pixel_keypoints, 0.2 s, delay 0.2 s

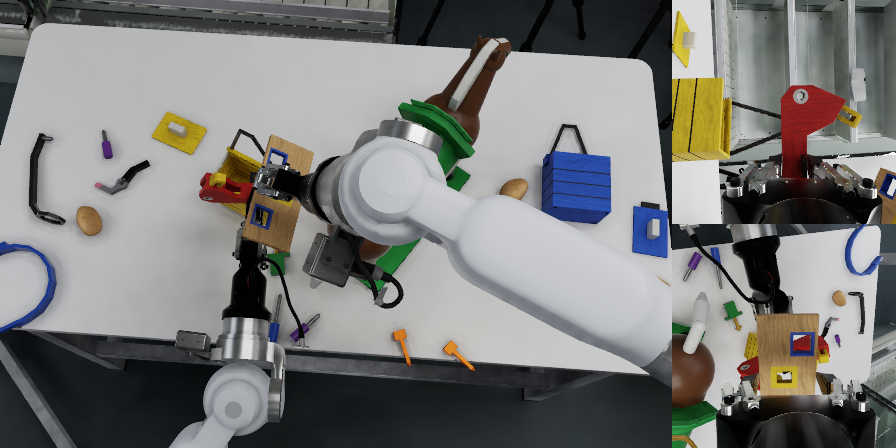R -70 -39 851, -40 -4 91, -86 -34 -39, 64. L -117 -47 975, 4 -96 27, 3 -27 -96, 26. Camera 1081, 0 -35 -94

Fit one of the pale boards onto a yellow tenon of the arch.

R449436520429443506400430523 L415572500421449513421456487
